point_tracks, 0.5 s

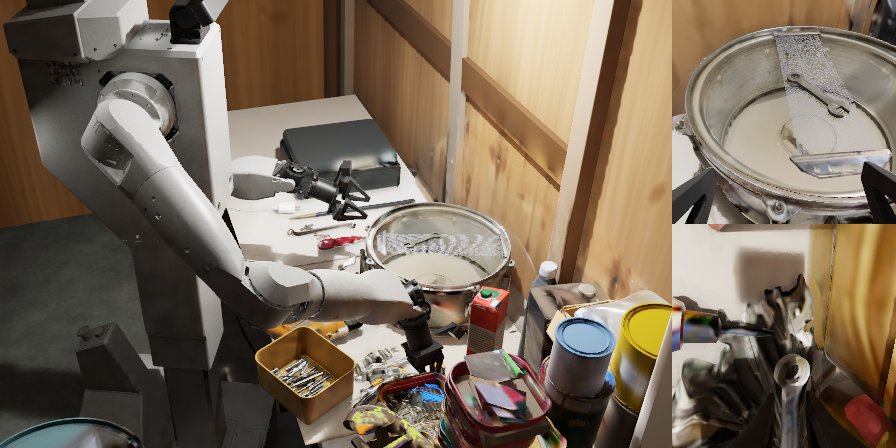R 222 359 1833, 30 92 25, 29 16 -94, 19. L 76 -46 2115, 93 37 9, -13 55 -83, 89. Camera 1383, 0 -83 -56
0: (417.6, 333.3, 1.804)
1: (428.7, 376.5, 1.852)
2: (435.6, 382.3, 1.815)
10: (322.9, 190.2, 2.104)
11: (362.5, 217.9, 2.070)
12: (366.7, 196.3, 2.161)

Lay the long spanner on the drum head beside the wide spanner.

0: (412.3, 281.7, 1.778)
1: (428.0, 322.8, 1.833)
2: (432.2, 325.9, 1.815)
10: (323.2, 190.3, 2.102)
11: (362.8, 218.1, 2.068)
12: (367.0, 196.4, 2.158)
